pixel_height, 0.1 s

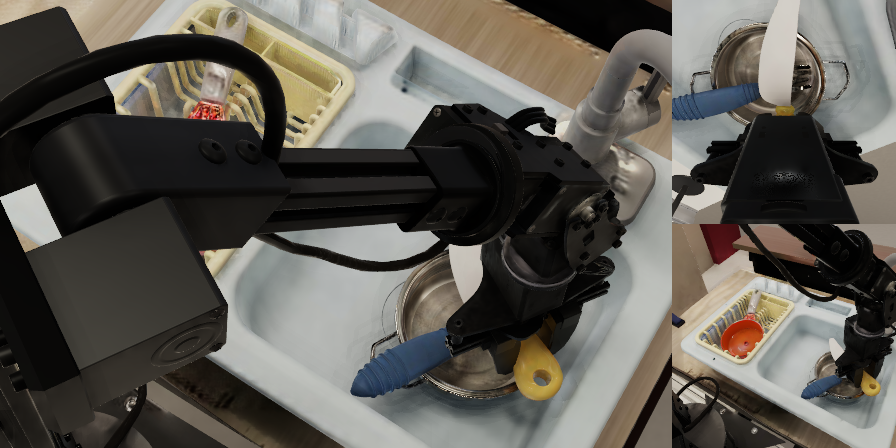R 111 558 180, 5 99 -14, 92 1 39, 24. Camera 610, 0 91 42, 100 0 0

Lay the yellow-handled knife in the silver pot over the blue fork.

R517341046500498500476
